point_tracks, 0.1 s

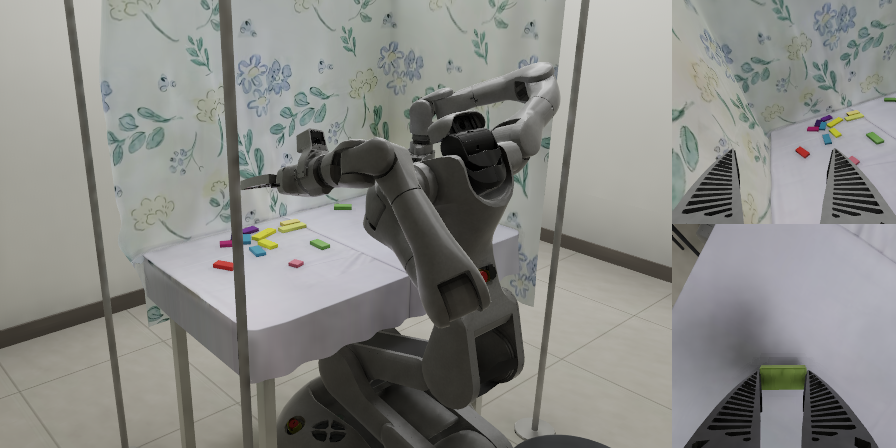R 252 -19 2123, -1 94 35, -95 -12 30, 57. L -151 -81 1551, -57 10 82, 82 7 56, 119. Camera 765, 0 -94 -34
0: (419.4, 180.6, 2.081)
1: (429.8, 219.3, 2.111)
2: (405.4, 216.4, 2.134)
10: (296.8, 180.2, 1.452)
11: (295.7, 191.1, 1.590)
12: (241.6, 185.1, 1.512)

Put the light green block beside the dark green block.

0: (407.7, 179.1, 2.065)
1: (415.5, 218.0, 2.095)
2: (396.8, 215.5, 2.116)
